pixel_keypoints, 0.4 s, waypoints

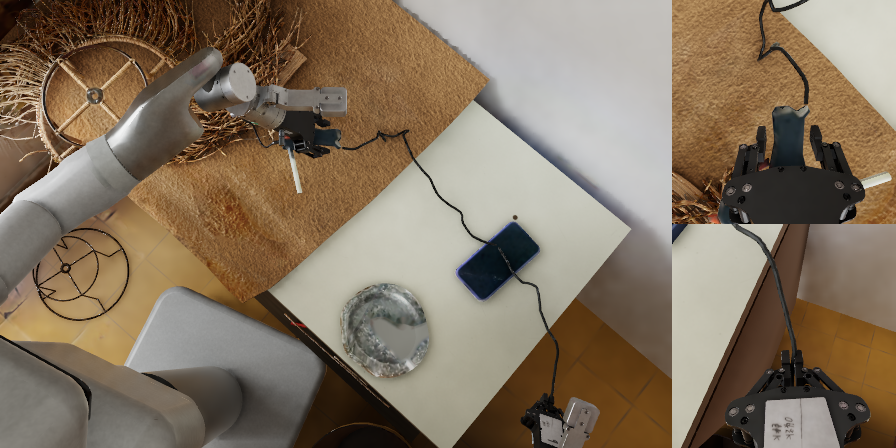R 385 324 1146, 24 -52 82, 94 33 -7, 4. L -26 -161 1152, 57 17 80, 0 98 -20, 46. Camera 1204, 0 -20 -98

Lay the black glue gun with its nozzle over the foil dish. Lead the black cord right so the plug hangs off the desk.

R692837570690760563699766563 L444340499486377504486361495
